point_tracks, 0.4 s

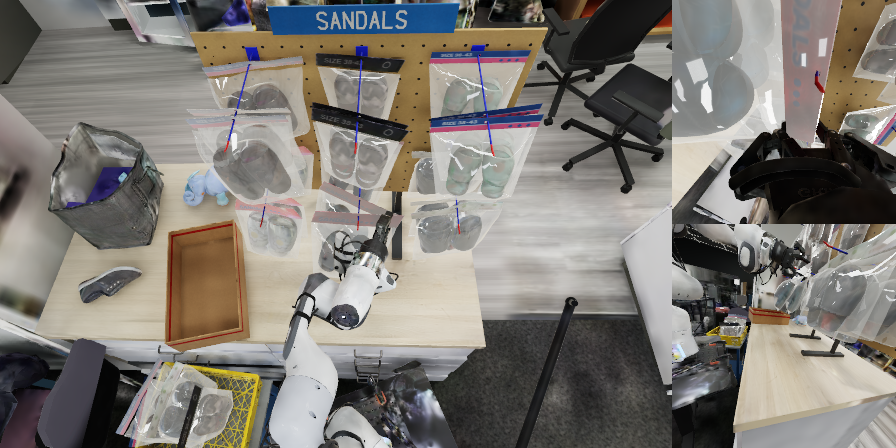R 149 -6 1144, 37 -64 67, 4 -71 -70, 55. Camera 1447, -6 -49 -87
0: (374.9, 250.3, 1.063)
1: (386.0, 231.0, 1.170)
2: (389.4, 212.4, 1.118)

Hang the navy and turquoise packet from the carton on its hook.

0: (375.6, 238.0, 1.080)
1: (387.1, 215.1, 1.173)
2: (388.7, 206.2, 1.148)
